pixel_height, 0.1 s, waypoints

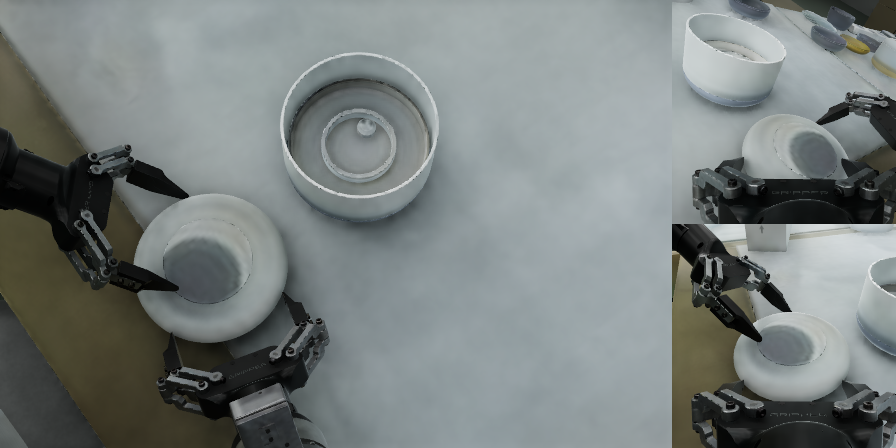R -99 935 223, -29 62 73, 93 1 36, 104. L -137 917 284, 83 52 -20, 0 -35 -94, 104. Camera 958, 0 95 31, 100 0 0

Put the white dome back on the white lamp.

R217279103504500501500 L175238117496504499500
